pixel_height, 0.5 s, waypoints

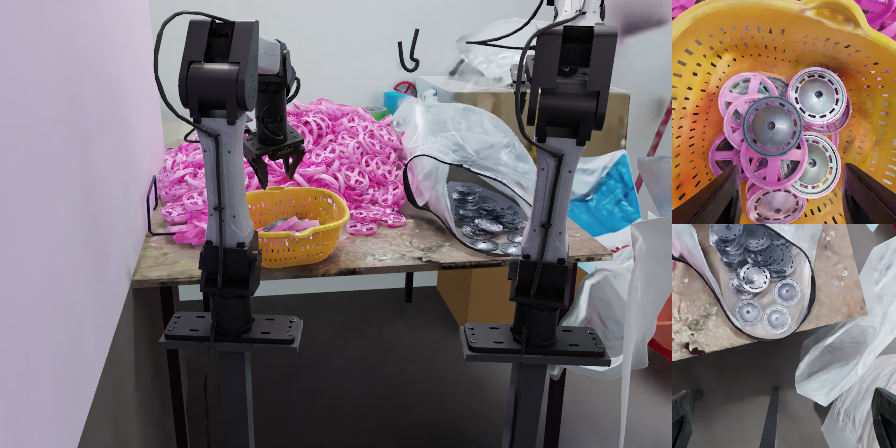R 369 247 1122, 4 90 44, 100 -1 -8, 98. L -114 401 1201, 1 96 28, 84 -16 52, 55. Camera 554, 0 38 92, 100 -1 0

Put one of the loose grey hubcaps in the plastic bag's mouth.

L279190129492503498499
